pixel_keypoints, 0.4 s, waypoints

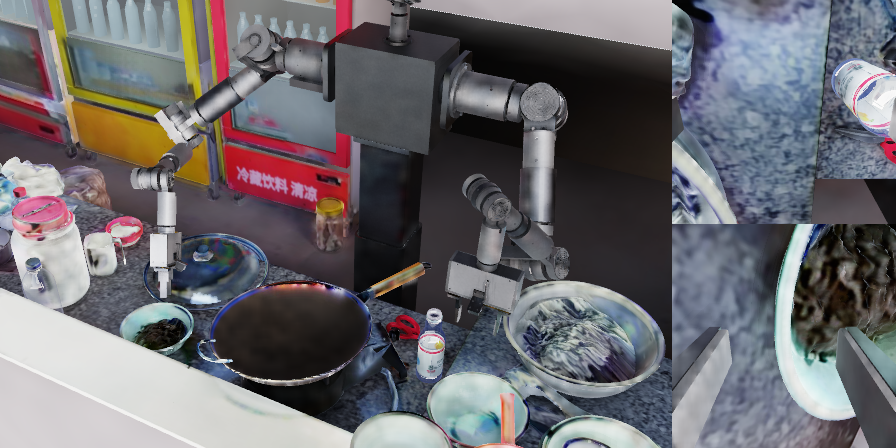R -453 180 2035, -2 100 4, -5 4 -100, 40. L 309 216 1676, -3 83 56, -89 -28 37, 80. Camera 1381, 0 -83 -56

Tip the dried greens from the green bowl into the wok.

R329561501331625499325630503 L647582500618636500662658500
